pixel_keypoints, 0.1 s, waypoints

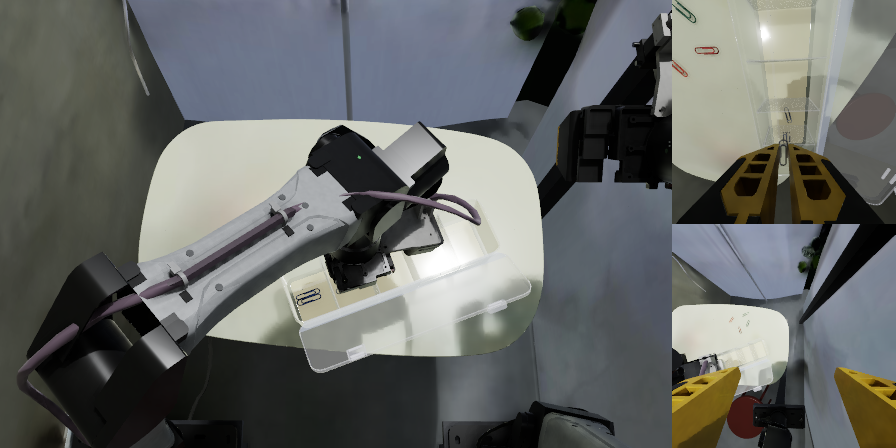R 273 -73 607, -1 -16 99, 100 0 1, 94. L 18 44 786, 0 33 95, 31 90 -31, 7. Camera 853, -1 -33 -94

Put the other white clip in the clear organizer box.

R861390500733381500853381500 L516529545517584540511562537
